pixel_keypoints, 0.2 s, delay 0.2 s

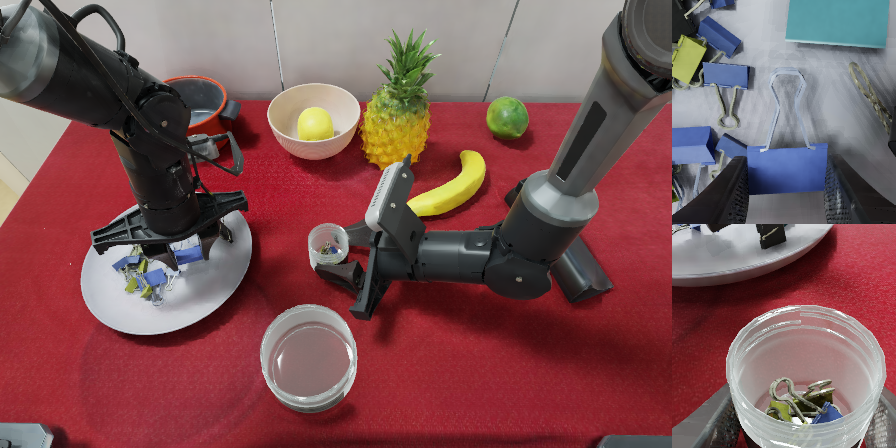R -4 39 507, -84 1 55, 35 -75 56, 51. L -189 39 490, -10 60 79, 89 -30 34, 32. Camera 458, -1 -59 -81

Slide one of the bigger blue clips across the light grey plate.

R583549500488575503505515497 L346452489386538489350555493
